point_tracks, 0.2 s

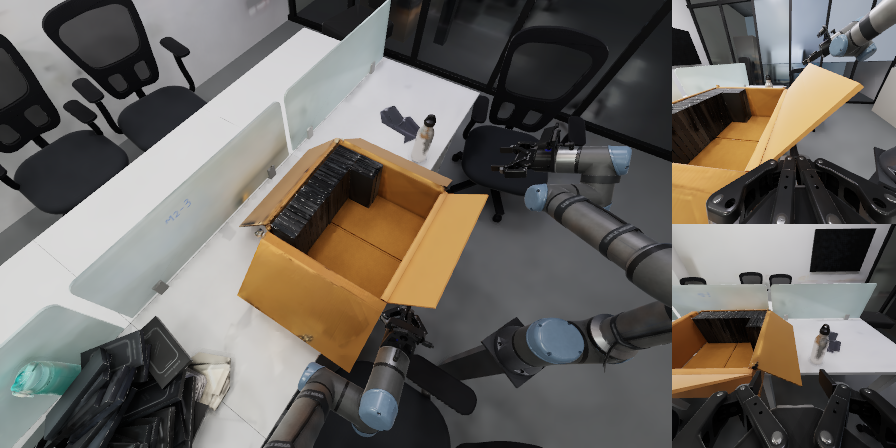R 526 -215 1020, -73 -15 67, 54 -73 42, 87. L 205 229 872, 39 -53 75, 90 37 -21, 0. Camera 1107, 0 -50 -87
0: (538.1, 159.4, 0.940)
1: (490.3, 169.5, 0.997)
2: (500.8, 148.5, 1.042)
10: (398.7, 339.7, 0.781)
11: (412.4, 306.8, 0.870)
12: (405.7, 303.8, 0.874)

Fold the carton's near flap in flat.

0: (538.1, 159.4, 0.940)
1: (490.3, 169.6, 0.997)
2: (500.9, 148.5, 1.042)
10: (394.7, 333.4, 0.766)
11: (408.4, 301.6, 0.857)
12: (401.5, 298.6, 0.862)
